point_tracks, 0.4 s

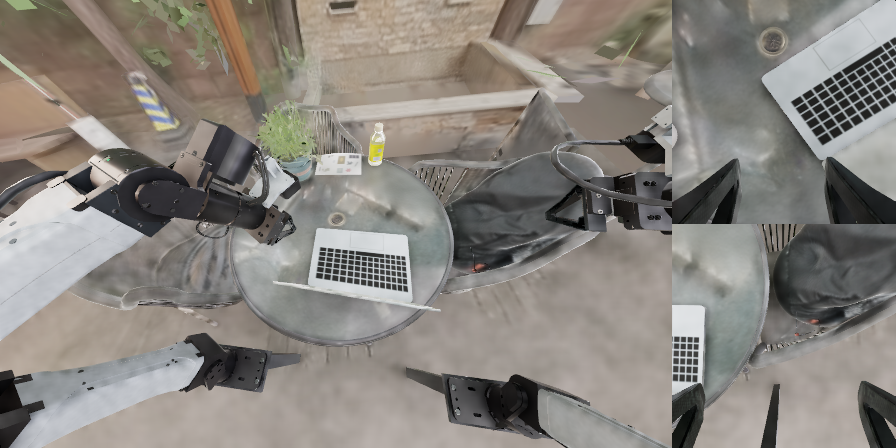R 394 -14 289, 11 12 99, 99 5 -12, 98. L -120 -4 419, 34 15 93, 77 52 -37, 54. Camera 575, -7 -56 -82
0: (756.0, 193.3, 0.171)
1: (549.2, 213.4, 0.296)
2: (637.6, 216.9, 0.282)
10: (238.3, 210.2, 0.308)
11: (293.9, 231.0, 0.406)
12: (271.7, 213.9, 0.433)

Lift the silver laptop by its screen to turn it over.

0: (756.3, 193.3, 0.170)
1: (549.3, 213.4, 0.296)
2: (637.8, 216.9, 0.282)
10: (232.9, 243.7, 0.253)
11: (300.9, 273.8, 0.331)
12: (296.8, 234.9, 0.361)
